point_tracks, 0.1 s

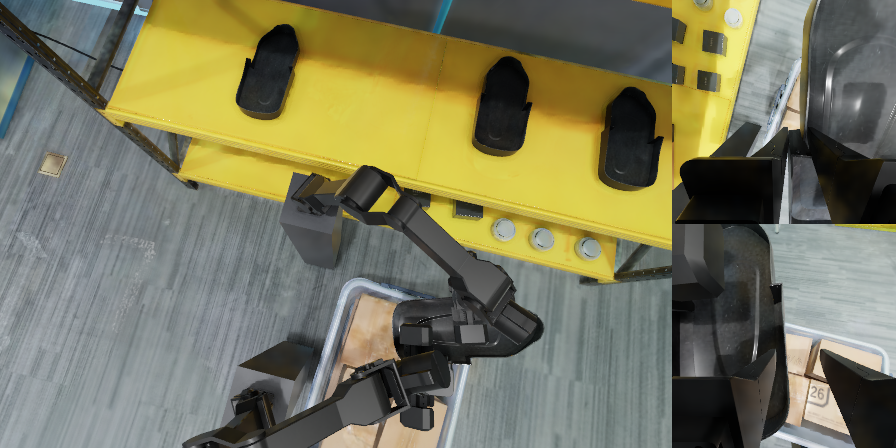R 198 302 775, 63 20 75, -4 97 -23, 40. L 277 167 835, 17 24 95, 5 97 -25, 15. Camera 1003, 0 -23 -97
0: (403.0, 376.8, 0.685)
1: (431.7, 355.5, 0.781)
2: (432.2, 386.3, 0.768)
10: (469.5, 295.9, 0.721)
11: (461.6, 307.1, 0.831)
12: (459.5, 291.1, 0.840)

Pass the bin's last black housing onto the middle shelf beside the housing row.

0: (401.9, 393.9, 0.642)
1: (432.2, 369.2, 0.739)
2: (432.7, 402.0, 0.726)
10: (469.5, 295.9, 0.720)
11: (461.1, 303.7, 0.833)
12: (459.9, 294.5, 0.838)
